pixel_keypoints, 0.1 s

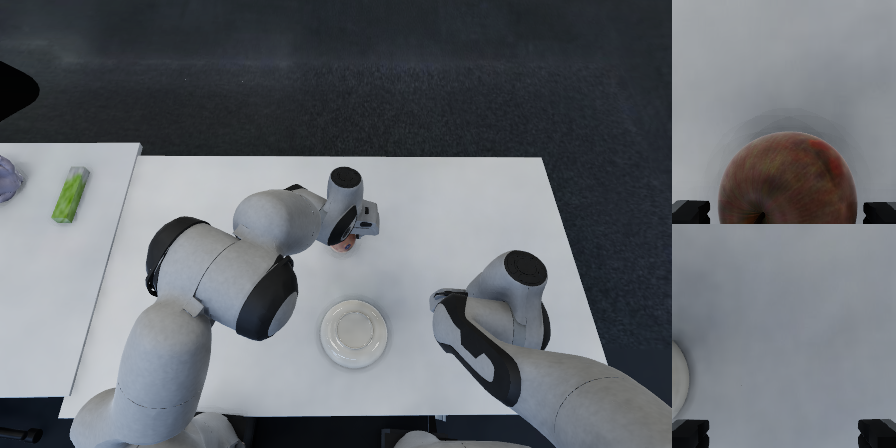R 303 203 885, -3 47 88, 100 8 -1, 76. L 19 29 1121, -1 48 88, 100 7 -3, 77. Camera 1070, 2 -47 -88

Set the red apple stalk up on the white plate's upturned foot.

R651609500609630500654635500 L508486506524519505489514506
